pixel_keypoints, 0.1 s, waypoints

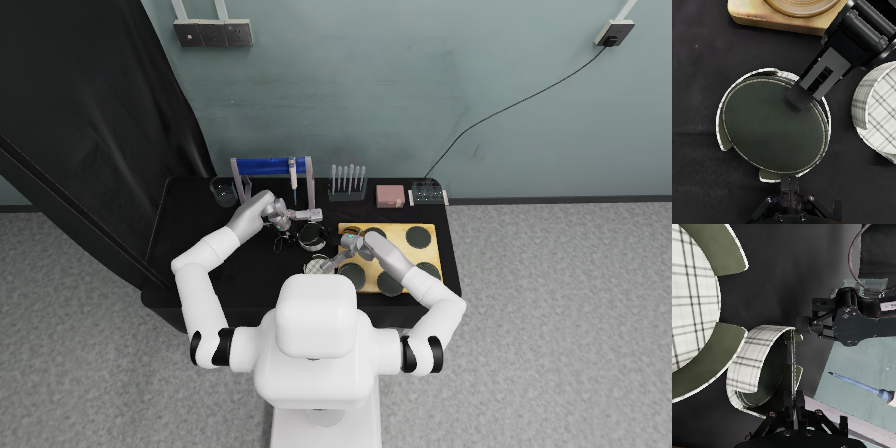R -63 44 1416, -73 -14 67, -43 -66 -61, 4. L -158 59 1438, 25 43 87, 18 86 -48, 0. Camera 1329, 2 -49 -87

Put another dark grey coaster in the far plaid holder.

R507524501485520503482513498 L450504502461525502461519502
